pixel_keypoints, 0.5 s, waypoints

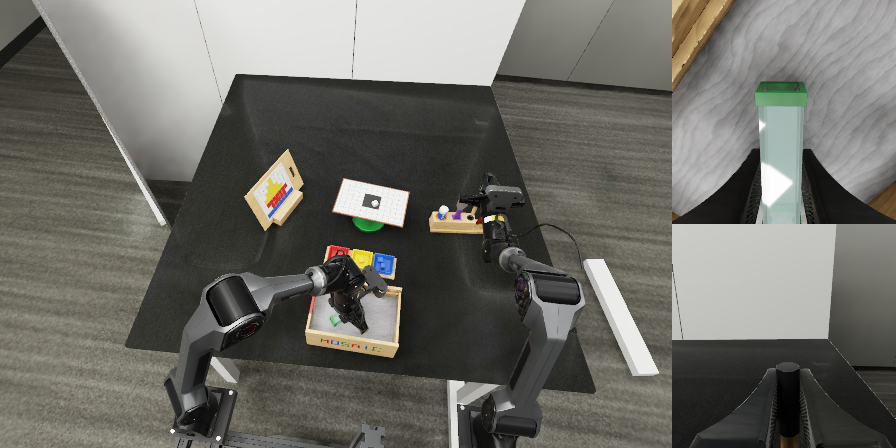R 416 -124 1041, 11 -85 51, 99 8 -6, 12. L 26 228 978, 1 55 83, 52 71 -47, 21. Camera 999, 2 -57 -82

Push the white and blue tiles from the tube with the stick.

R655490504648434504655435504 L511605500515647496504619503
